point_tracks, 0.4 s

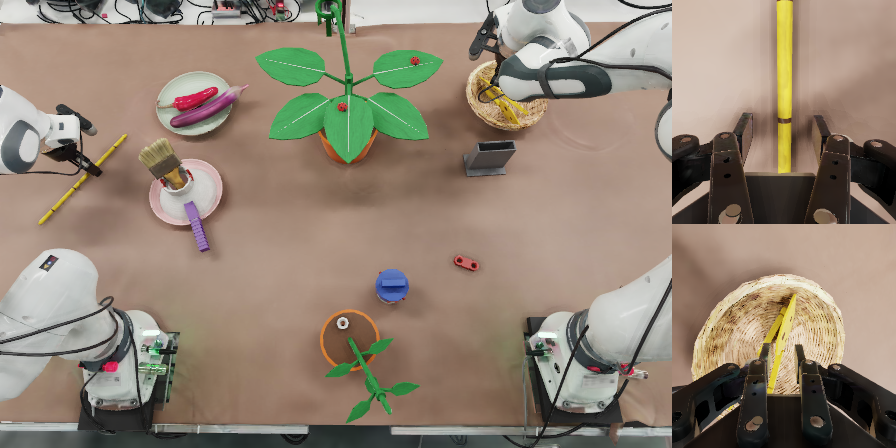R 449 -406 1127, 18 5 98, 47 -88 -4, 24. L -697 -158 1176, 6 27 96, 83 52 -20, 46. Camera 1053, -1 -35 -94
0: (511.0, 54.9, 1.009)
1: (496.7, 82.2, 1.128)
2: (504.4, 67.7, 1.126)
10: (61.6, 149.5, 1.061)
11: (99.4, 174.1, 1.169)
12: (82.9, 162.7, 1.182)

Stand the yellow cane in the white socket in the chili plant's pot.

0: (511.0, 54.9, 1.009)
1: (496.7, 82.1, 1.127)
2: (504.3, 67.8, 1.126)
10: (60.5, 149.6, 1.056)
11: (98.1, 174.4, 1.165)
12: (81.8, 163.1, 1.177)
